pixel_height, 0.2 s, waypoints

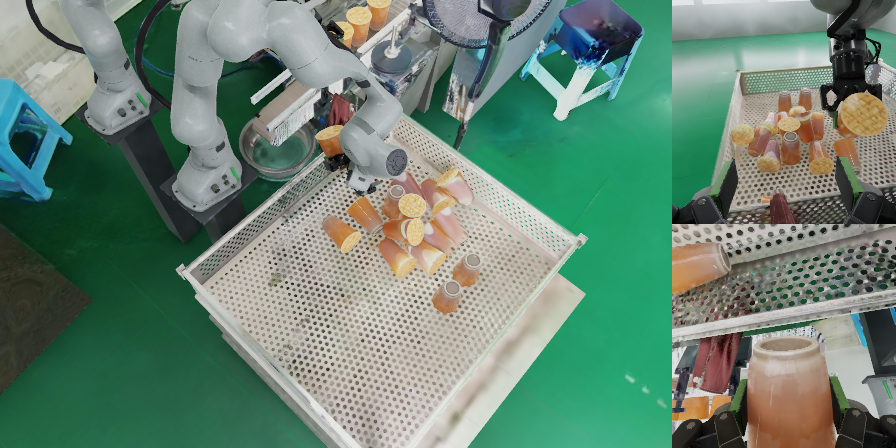R 7 1307 928, -42 71 57, -82 -4 -57, 69. L -2 1171 1190, 60 24 -76, -78 -1 -62, 88. Camera 1399, 0 88 47, 100 0 0

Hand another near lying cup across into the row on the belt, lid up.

R342141115505501506459 L335064215501505499500
